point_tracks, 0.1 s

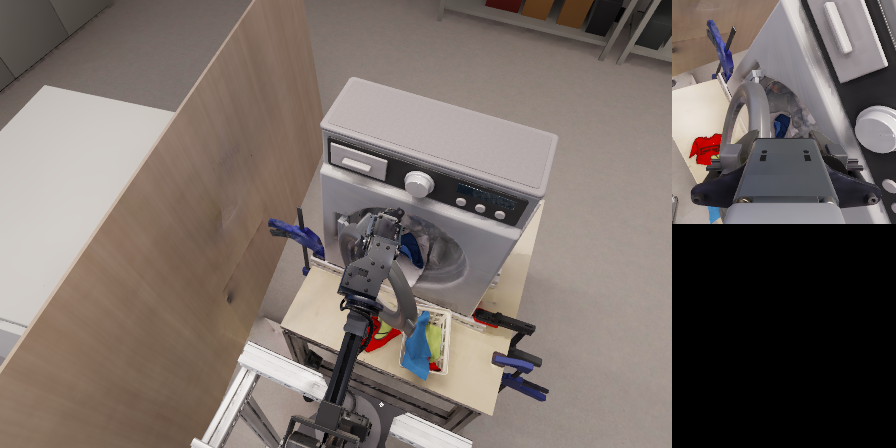R 69 10 734, 6 -13 99, 67 -73 -14, 45. Camera 1009, -1 -55 -83
0: (381.5, 243.1, 0.616)
1: (364.9, 244.8, 0.739)
2: (392.8, 215.5, 0.730)

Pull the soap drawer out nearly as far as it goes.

0: (356.7, 243.2, 0.616)
1: (353.5, 234.6, 0.739)
2: (375.3, 207.3, 0.722)
